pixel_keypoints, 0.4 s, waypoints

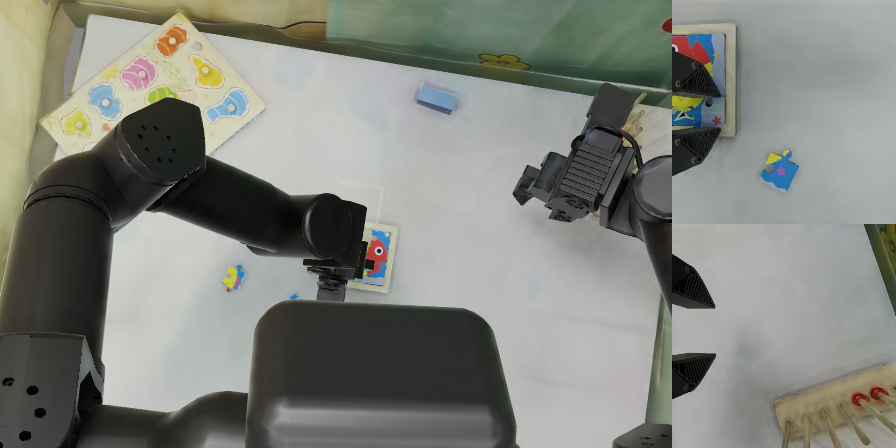R 301 -31 1229, 0 16 99, 89 46 -7, 41. L 2 69 1316, 0 16 99, -99 -16 2, 27. Camera 1331, 0 -15 -99

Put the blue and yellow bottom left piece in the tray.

R724445500683454500723484500 L502552500483561500522570500
